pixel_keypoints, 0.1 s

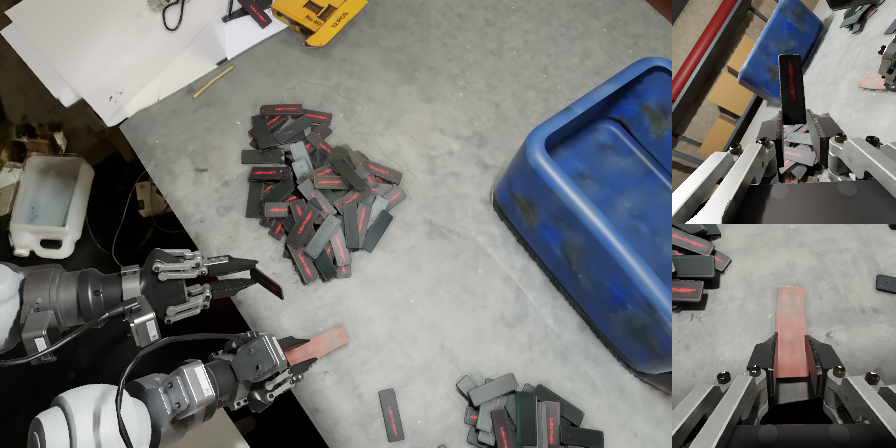R -39 171 741, 63 -6 77, 46 83 -31, 26. L -106 59 681, 97 -15 20, 2 86 51, 20. Camera 763, 0 -36 -93

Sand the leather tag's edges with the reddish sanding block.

R402726489467680485474701496 L314597500415581492414562507
